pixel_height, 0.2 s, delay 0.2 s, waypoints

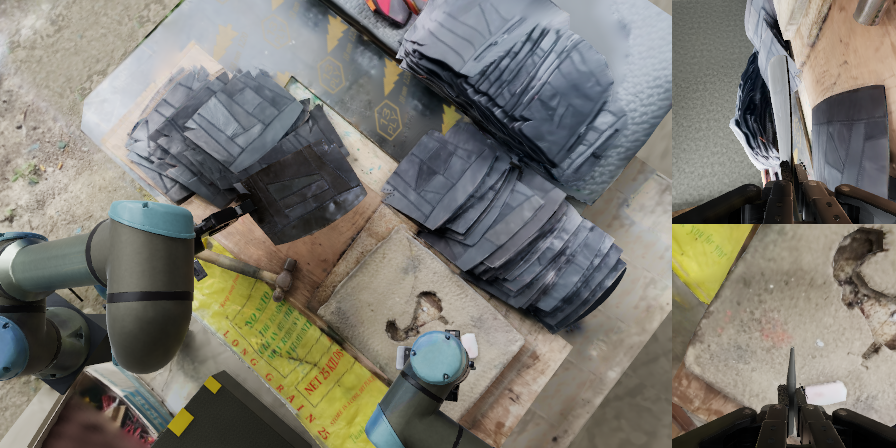R 236 1028 -92, 30 95 -12, 10 9 99, 8. L -186 1021 230, 84 19 51, -25 97 4, 6. Camera 1136, 0 98 19, 100 0 0

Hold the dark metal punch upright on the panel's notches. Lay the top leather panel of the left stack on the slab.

R456367121500500500492 L246206129497503486494
